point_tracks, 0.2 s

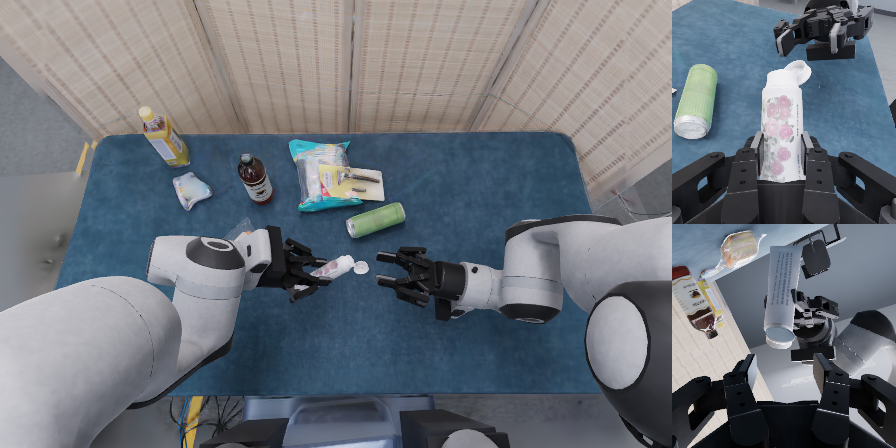R 97 90 732, -98 -19 0, -13 70 -70, 50. L -28 102 763, 82 14 56, 19 85 -50, 29. Camera 894, 0 -38 -92
0: (442.0, 279.5, 0.732)
1: (384.6, 255.4, 0.757)
2: (383.3, 282.4, 0.708)
10: (270.4, 268.0, 0.696)
11: (324.7, 282.9, 0.751)
12: (320.6, 261.6, 0.775)

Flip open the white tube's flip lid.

0: (464.0, 282.1, 0.723)
1: (405.2, 257.5, 0.748)
2: (405.0, 284.9, 0.700)
10: (285.2, 262.4, 0.706)
11: (332.1, 280.4, 0.770)
12: (330.9, 272.3, 0.782)
